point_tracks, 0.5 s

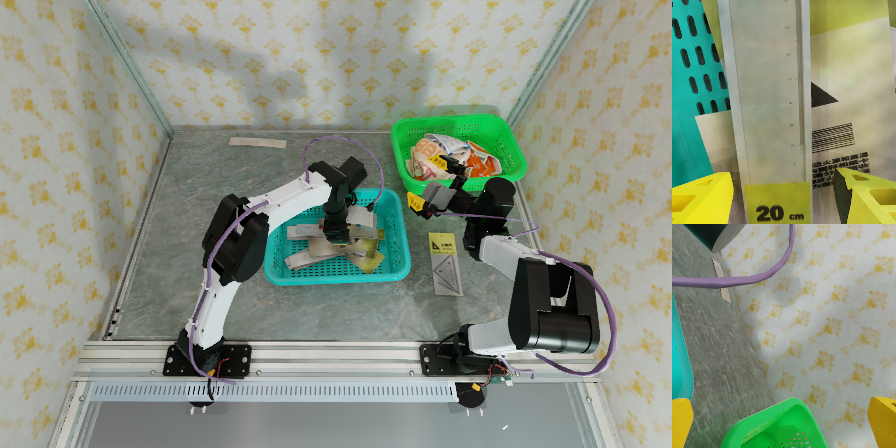R 209 -111 808, -72 -57 39, 38 -80 -47, 93. L 18 17 918, 18 49 85, -8 87 -48, 50. Camera 855, 0 -50 -87
0: (465.0, 205.4, 0.762)
1: (410.7, 197.8, 0.835)
2: (433.8, 157.7, 0.782)
10: (334.7, 207.2, 0.816)
11: (341.7, 241.6, 0.902)
12: (343.4, 219.3, 0.935)

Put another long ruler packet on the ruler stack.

0: (465.0, 205.3, 0.762)
1: (410.7, 197.6, 0.834)
2: (433.8, 157.7, 0.782)
10: (335.0, 207.3, 0.818)
11: (342.3, 241.2, 0.904)
12: (343.8, 219.2, 0.937)
